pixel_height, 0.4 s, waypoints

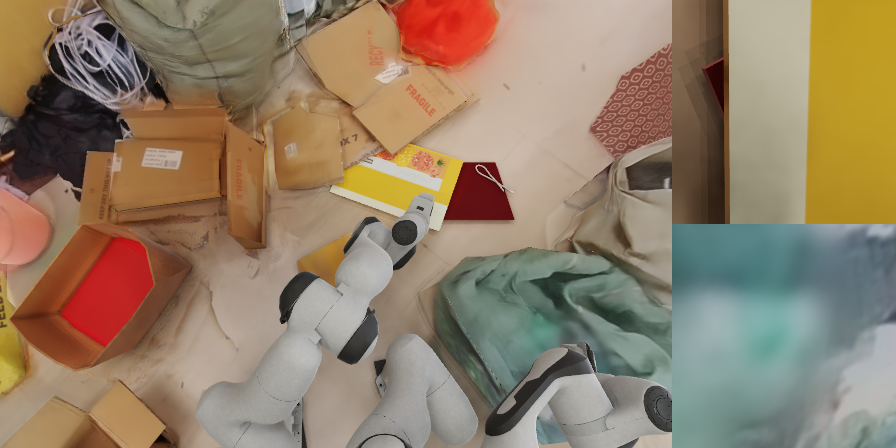R 535 961 -102, 0 100 0, -3 0 -100, 78. L 286 1209 395, 36 85 39, 30 -51 81, 51. Camera 1269, 0 95 30, 100 0 0

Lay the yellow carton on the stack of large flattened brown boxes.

R563389308500500500500 L421223029500501502499
